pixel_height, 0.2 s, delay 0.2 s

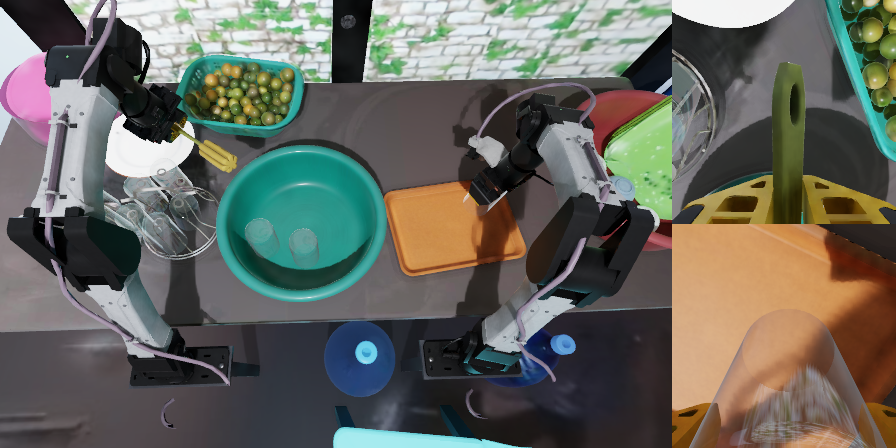R 349 711 386, -9 99 4, 83 5 56, 59. L -325 589 463, 6 94 33, 53 -31 79, 9. Camera 823, 0 92 39, 100 0 0

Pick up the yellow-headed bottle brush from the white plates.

R489191091501500496459 L176128233500500500491
